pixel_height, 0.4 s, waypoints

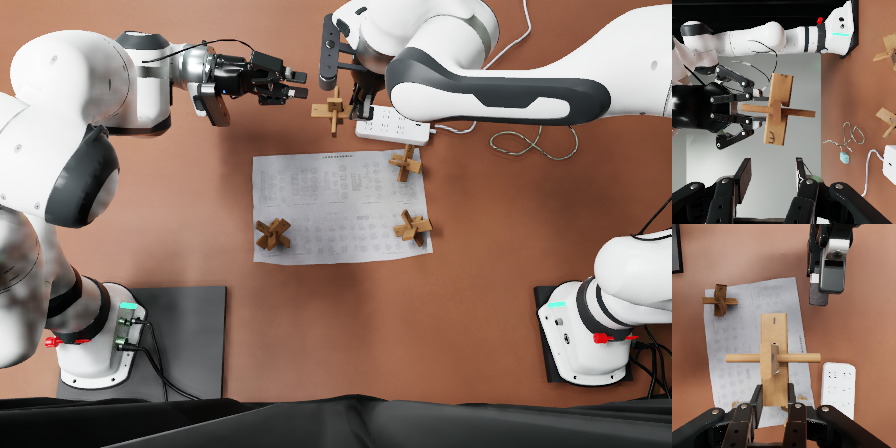R 46 779 500, -18 98 3, 6 -2 100, 27. L -57 791 560, 99 0 -15, 0 100 0, 46. Camera 1102, 1 94 33, 100 -1 0

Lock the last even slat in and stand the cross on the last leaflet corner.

R345113303506490495474 L265081312501502500501
